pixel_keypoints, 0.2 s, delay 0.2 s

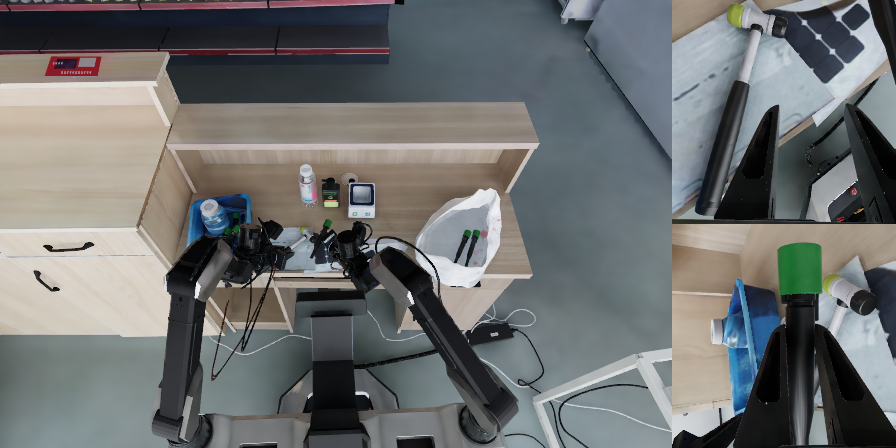R -36 32 1209, -48 -47 74, 45 59 67, 15. L -149 81 1168, 53 -11 84, 80 39 -46, 37. Camera 1153, -2 -55 -83

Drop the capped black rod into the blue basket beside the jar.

R495549496477513500479519492 L428562477464550474449542477
